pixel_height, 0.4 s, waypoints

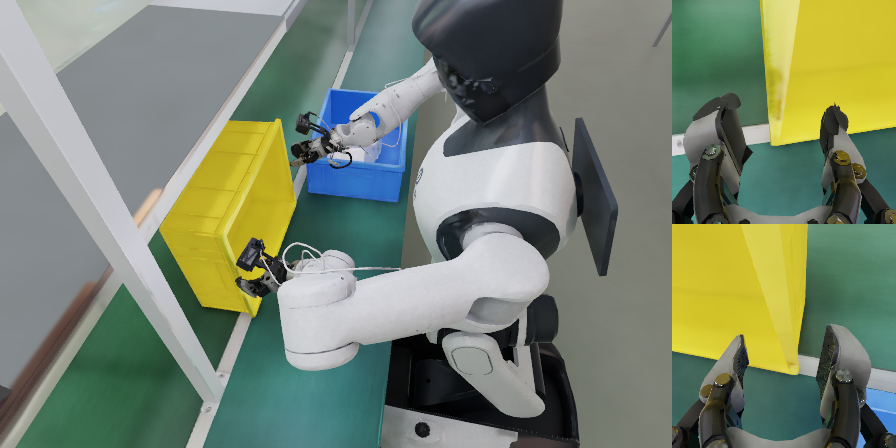R -135 831 1037, -90 43 -4, 0 8 100, 59. L -212 830 584, -83 43 34, 34 -9 94, 60. Camera 1042, 0 74 67, 100 0 0

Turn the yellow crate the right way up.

R293161205500500500501 L250275207500499501501
